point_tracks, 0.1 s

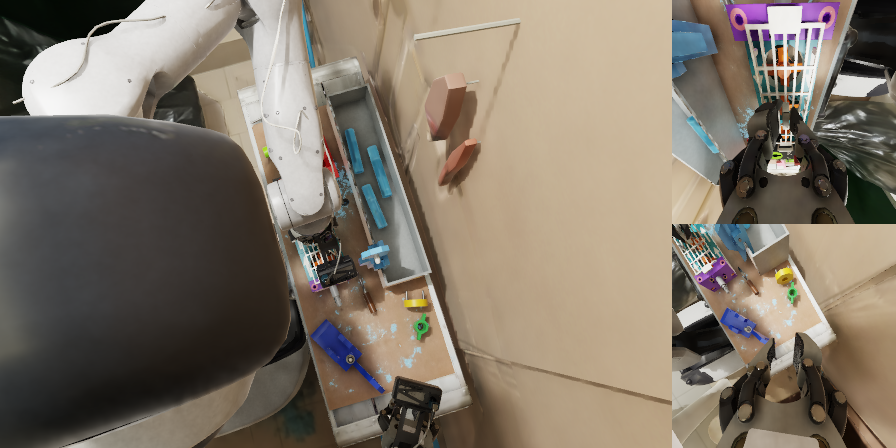R 127 294 857, 16 -48 86, 97 24 -5, 25. L -43 27 1004, 3 27 96, -94 34 -7, 9. Camera 1056, 0 -19 -98
0: (407.1, 456.5, 0.753)
1: (396.9, 391.8, 0.858)
2: (422.5, 398.6, 0.856)
10: (309.7, 220.6, 0.889)
11: (307.7, 239.7, 1.003)
12: (321.2, 234.8, 1.005)

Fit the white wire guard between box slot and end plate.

0: (407.1, 456.6, 0.753)
1: (396.7, 391.8, 0.858)
2: (422.8, 398.7, 0.856)
10: (309.6, 219.7, 0.890)
11: (309.7, 237.7, 1.004)
12: (319.1, 234.3, 1.006)
